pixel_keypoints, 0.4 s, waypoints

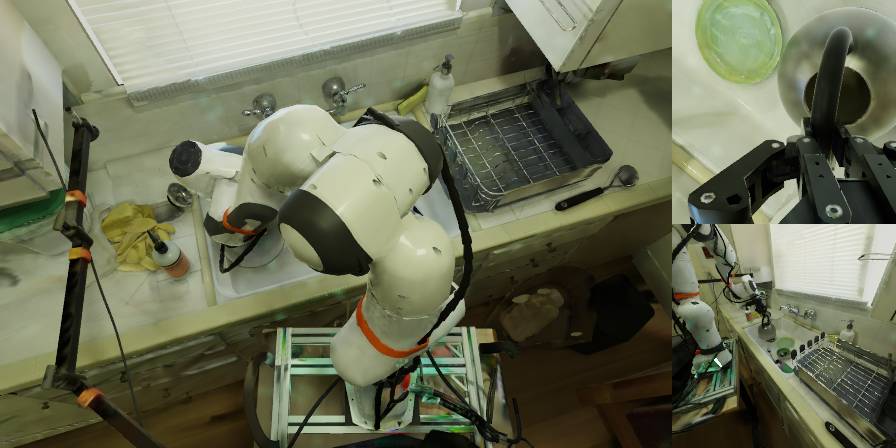R -240 -57 1112, 9 17 98, -59 81 -8, 19. Camera 1075, 0 -45 -89

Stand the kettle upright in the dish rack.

R393441466412454469408464470
